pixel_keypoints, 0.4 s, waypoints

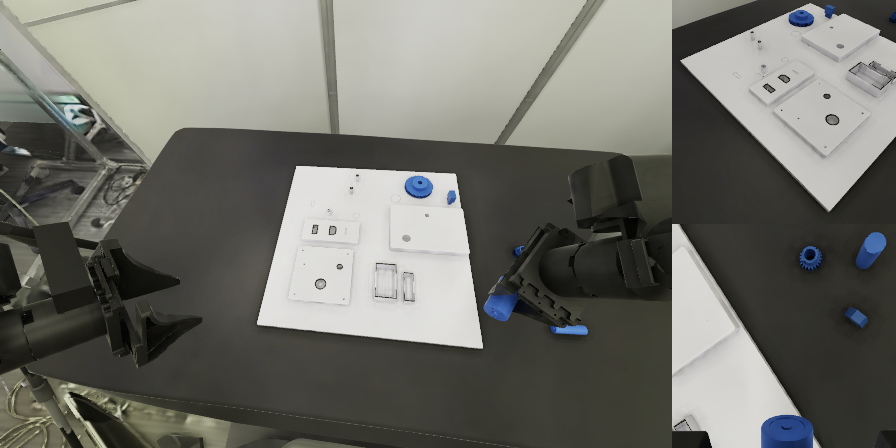R 244 109 411, 8 22 97, 76 62 -20, 29. L -223 114 409, 68 -20 71, 65 61 -45, 74. Camera 515, -4 -54 -84

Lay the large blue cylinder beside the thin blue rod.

R794675466723655463746701439 L237679500
